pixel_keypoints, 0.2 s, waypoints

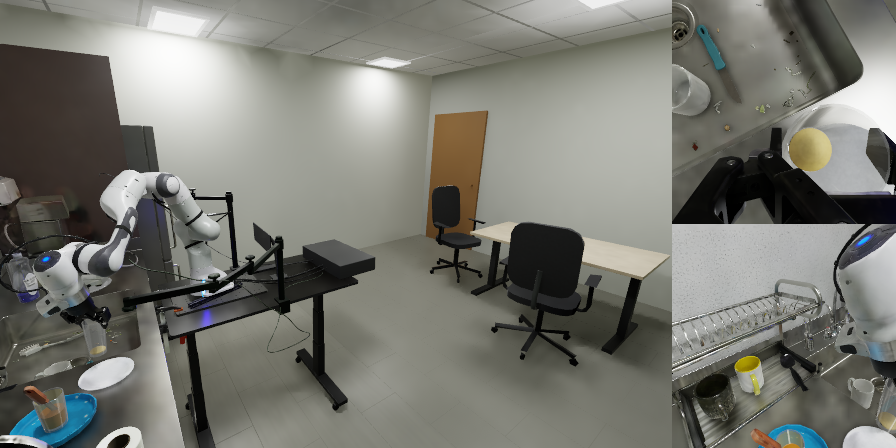R -876 371 1132, -7 77 63, 99 0 12, 64. Camera 984, 0 -97 -26

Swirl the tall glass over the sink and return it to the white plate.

R250644461260673470273671464
